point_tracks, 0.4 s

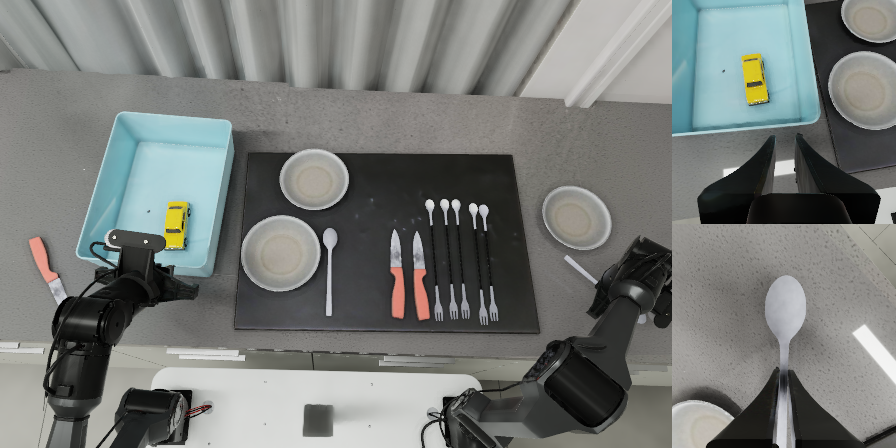R 527 130 901, 24 34 91, -69 72 -9, 6. L -285 79 776, 5 -18 98, 99 17 -2, 14. Camera 921, 3 -38 -93
0: (630.5, 276.4, 0.792)
1: (613.8, 286.4, 0.902)
2: (605.2, 296.3, 0.900)
10: (128.5, 295.1, 0.658)
11: (173.9, 273.2, 0.775)
12: (153.8, 269.7, 0.776)

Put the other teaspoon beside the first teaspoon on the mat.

0: (632.1, 276.8, 0.787)
1: (614.2, 287.0, 0.897)
2: (607.4, 294.5, 0.896)
10: (128.5, 295.2, 0.658)
11: (173.8, 273.2, 0.775)
12: (153.8, 269.8, 0.776)
